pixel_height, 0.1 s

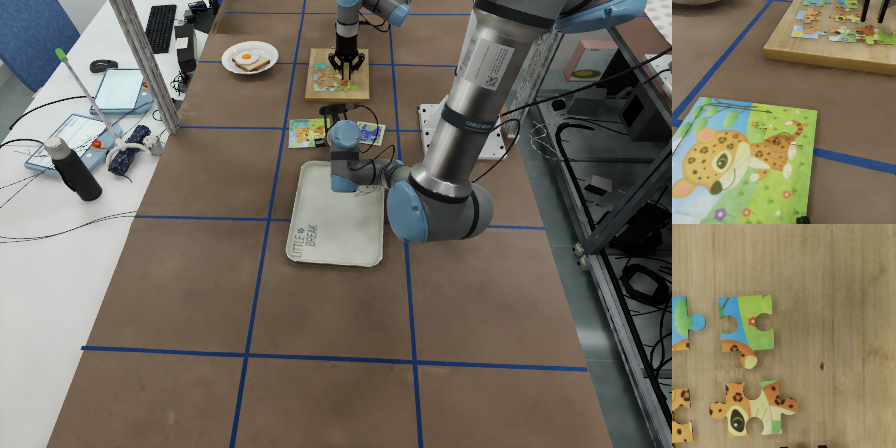R 27 940 1373, 0 100 1, 100 0 -2, 23. L -29 965 1041, -16 72 68, 98 1 22, 0. Camera 984, -1 81 59, 100 1 0

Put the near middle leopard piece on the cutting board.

R346076042500500500501 L331143017499500500500
